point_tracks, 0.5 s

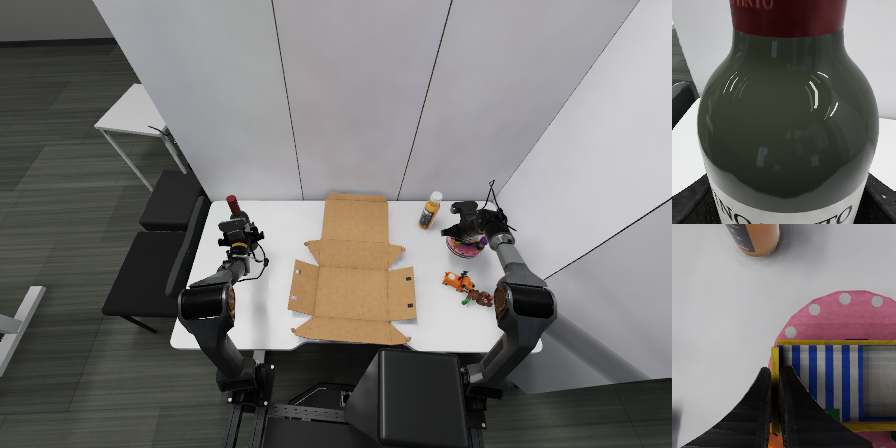R 399 37 1007, -6 21 98, 99 -7 8, 4. L -319 11 1028, -17 -51 84, 98 -17 10, 60. Camera 1022, -1 -55 -84
0: (472.2, 228.0, 0.890)
1: (450.9, 235.2, 1.006)
2: (457.7, 234.7, 1.008)
10: (240.0, 247.2, 0.927)
11: (255.1, 225.2, 1.033)
12: (231.5, 229.2, 1.024)

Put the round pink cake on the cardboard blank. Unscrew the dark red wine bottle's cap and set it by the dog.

0: (474.8, 224.8, 0.879)
1: (453.7, 230.2, 0.997)
2: (459.6, 229.6, 0.998)
10: (237.9, 243.7, 0.914)
11: (246.4, 220.0, 1.010)
12: (234.6, 222.0, 1.006)
